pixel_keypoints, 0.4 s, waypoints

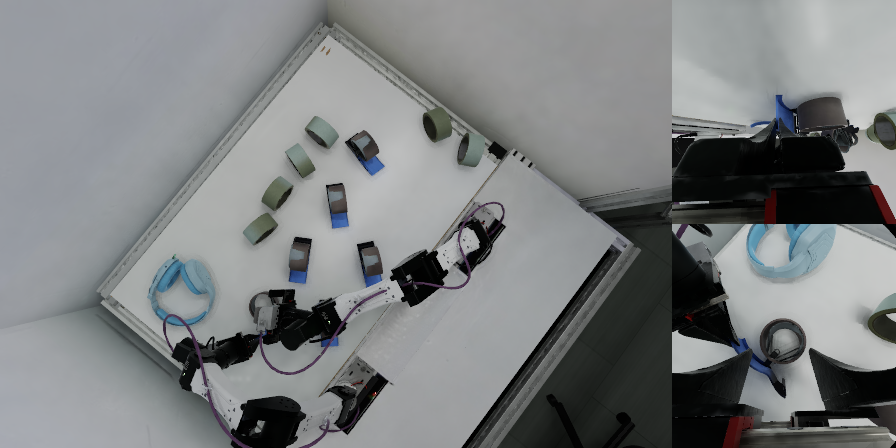R -196 254 1094, -87 -6 48, 11 -99 8, 92. L -235 341 1119, 32 -5 95, -33 -94 6, 4. Camera 1184, 1 -7 -100

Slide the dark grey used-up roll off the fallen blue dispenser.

R459636527425651529430596527 L400692499421665499423673500
